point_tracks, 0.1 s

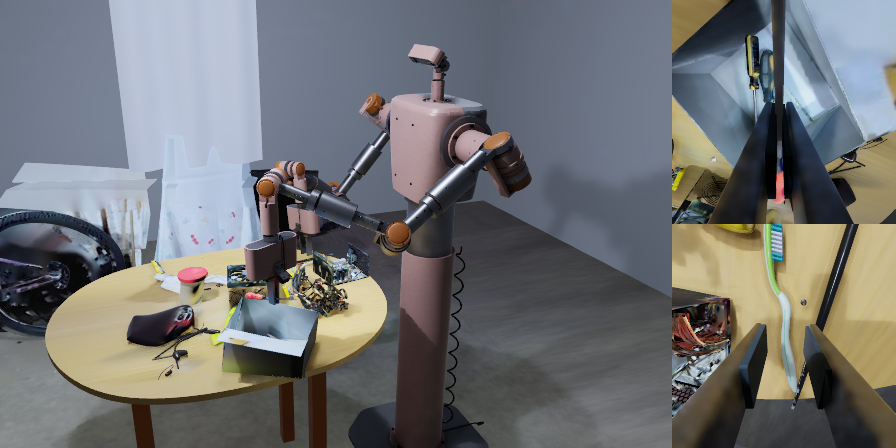R -103 95 2128, 8 97 25, -64 -14 76, 25. L -156 188 1522, 1 94 33, -69 25 -68, 2. Camera 872, 0 -94 -34
0: (303.4, 217.9, 2.098)
1: (310.5, 252.0, 2.111)
2: (302.7, 249.8, 2.145)
10: (271.5, 254.4, 1.482)
11: (270.5, 300.1, 1.515)
12: (277.3, 297.1, 1.530)

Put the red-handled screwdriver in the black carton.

0: (303.4, 217.9, 2.098)
1: (310.4, 252.0, 2.111)
2: (302.8, 249.8, 2.145)
10: (271.7, 254.5, 1.486)
11: (271.3, 299.8, 1.520)
12: (277.4, 297.1, 1.533)
